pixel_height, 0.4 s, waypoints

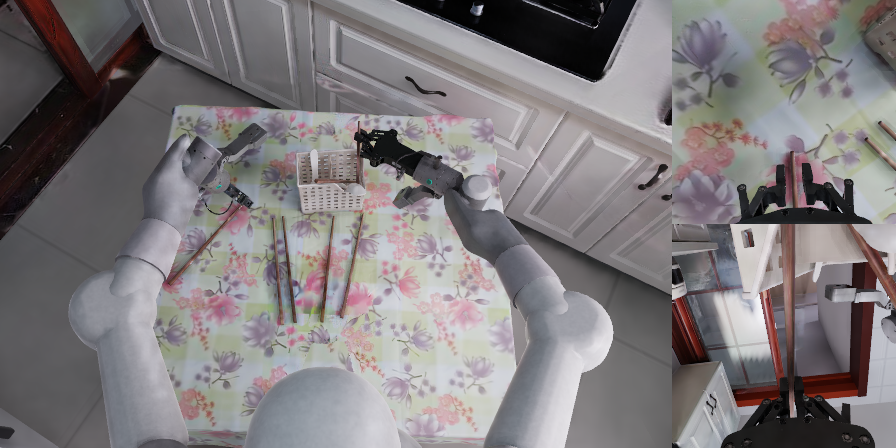R 57 1002 630, -85 -1 53, -52 -10 -85, 5. L -223 1191 584, 15 97 21, 79 0 -61, 16. Camera 1243, 0 92 40, 100 -1 0

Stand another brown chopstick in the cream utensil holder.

R361136240500500500495 L241203012500500500501
